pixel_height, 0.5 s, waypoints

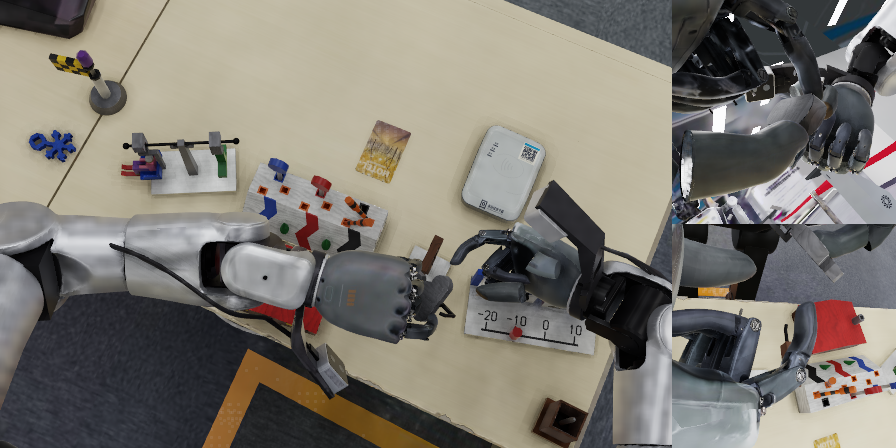R 153 976 219, -82 -2 -57, -56 16 81, 33, tips -52 145 34, -14 183 84, -19 121 31, -40 123 35, -59 115 34. L 91 987 184, 70 63 34, -70 50 51, 23, tips 45 -120 85, 40 -150 119, 16 -111 61, -1 -116 67, -23 -112 66. Camera 1228, 0 96 28, 100 0 0

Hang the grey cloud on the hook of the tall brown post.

R470278259496498509504t500500500i500499500r500500500 L418313241500500500490t500500500i500500500
